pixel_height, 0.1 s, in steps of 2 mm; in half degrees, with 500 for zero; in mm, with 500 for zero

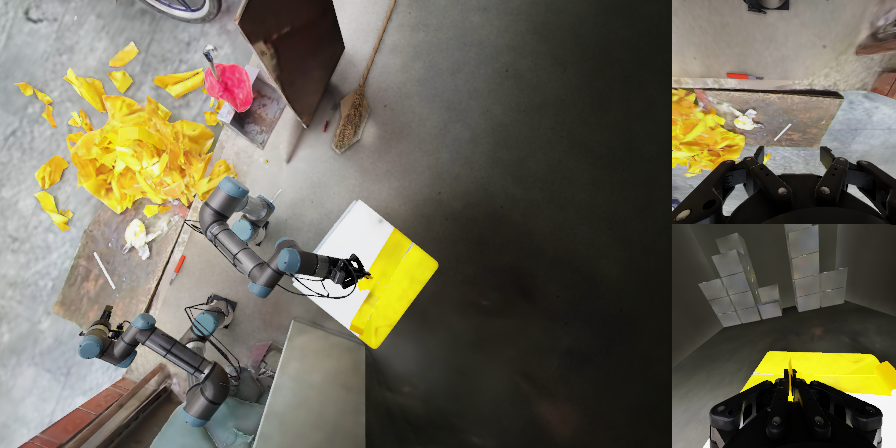R 109 1178 -130, 85 48 -20, -34 21 -92, 5. L -1033 1497 -359, -43 89 14, -33 -1 -94, 88. Camera 2109, 0 100 4, 100 0 0

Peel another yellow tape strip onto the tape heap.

R374252491488494493495 L106318306500500500501
